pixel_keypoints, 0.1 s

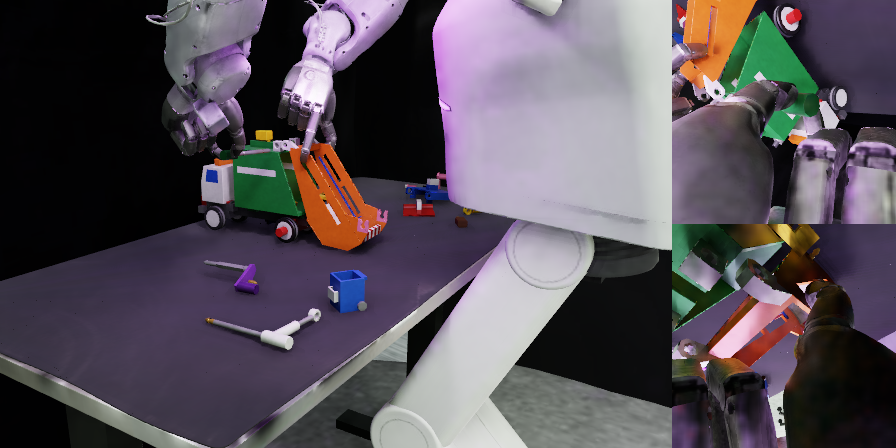R -44 -134 1146, -6 95 30, 50 -23 83, 82, tips -50 -49 202, -52 -147 200, -18 -75 99, 1 -78 91, 19 -87 80. L -177 -115 1030, 35 74 57, -87 4 49, 13, tips -39 85 193, -39 107 194, -17 75 101, 3 76 93, 21 82 84. Camera 338, 0 -97 -26

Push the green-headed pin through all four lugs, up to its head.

R481292500468395515486389485t500500500i500500500 L359304500389398497399397503t500500500i500500500
